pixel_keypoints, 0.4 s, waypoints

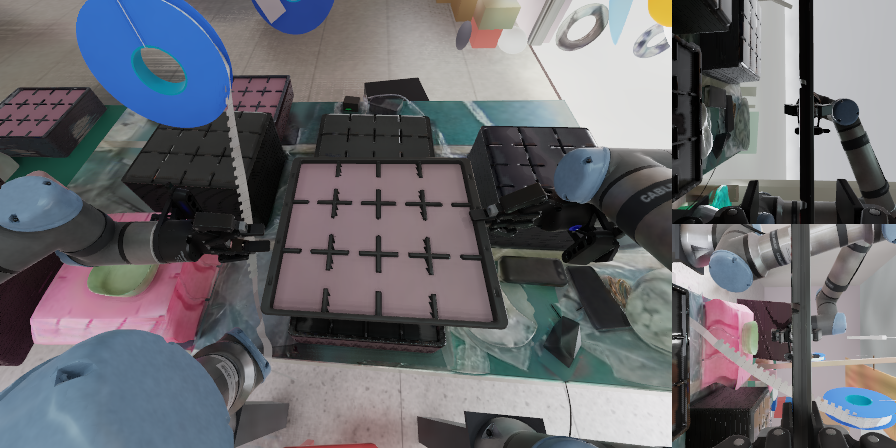R 244 -11 486, -99 11 6, -11 -53 -84, 13. L -132 25 502, 100 -3 6, 3 -52 -85, 56. Camera 764, -5 -54 -84

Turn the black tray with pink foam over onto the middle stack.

R712477489638492478643483500 L363529523420501493434535504
